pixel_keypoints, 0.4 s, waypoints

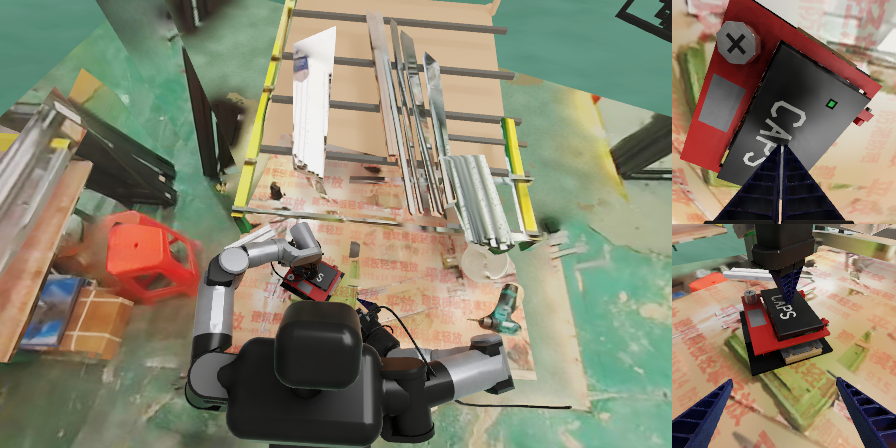R 42 309 1232, -59 -44 67, 76 -60 27, 102. L -85 180 1336, -1 42 91, 1 -91 42, 5. Camera 1379, 1 -42 -91

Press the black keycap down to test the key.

R533659500498645499525609501 L477550484479558489478575481
